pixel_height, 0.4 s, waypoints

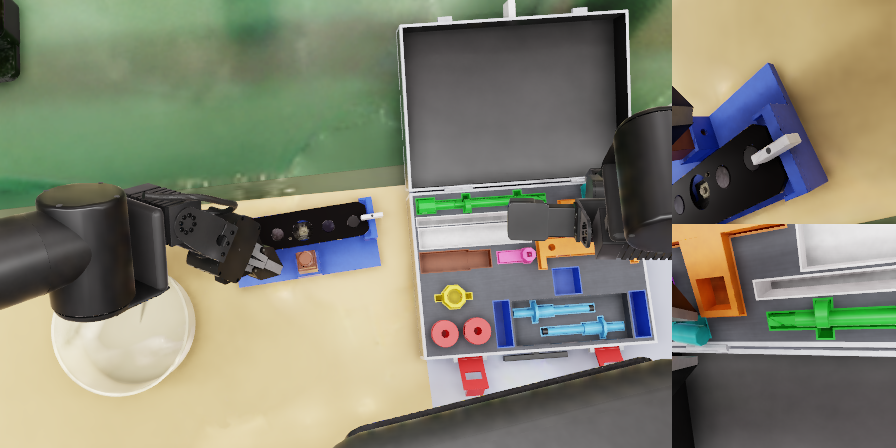R 355 828 175, 20 89 41, -6 -40 91, 25. L -91 832 74, 47 87 -19, 36 1 93, 0. Camera 904, 0 99 15, 100 0 0

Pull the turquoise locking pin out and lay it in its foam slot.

R603188096500500500501
